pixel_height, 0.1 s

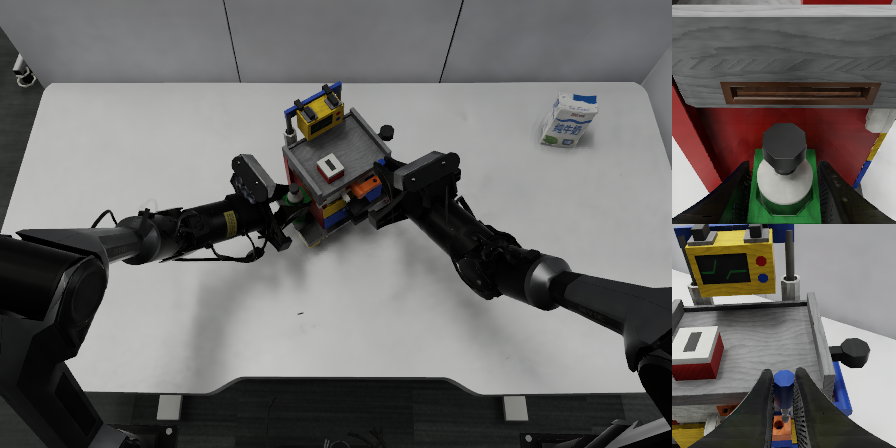R 69 652 399, -54 28 79, 83 3 55, 10. L -66 744 395, 72 49 49, 56 0 -83, 32. Camera 840, 0 90 43, 100 0 0

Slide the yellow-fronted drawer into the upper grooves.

R382169186503499500490 L296200096500500500468
